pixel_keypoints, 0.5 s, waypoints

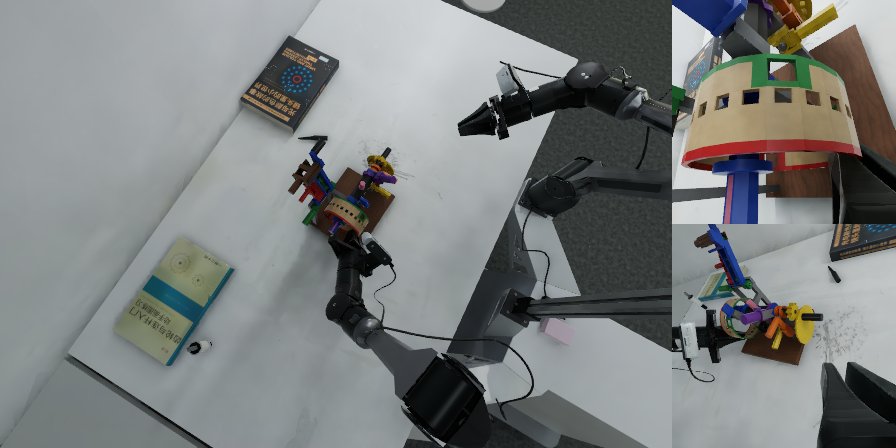R 281 -213 753, -85 23 48, 18 -72 67, 12. L 42 27 835, 9 -67 74, 62 62 48, 4. Camera 876, 0 -26 -97

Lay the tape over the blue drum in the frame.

R687324500627363497626350503 L512572504517519502513513506
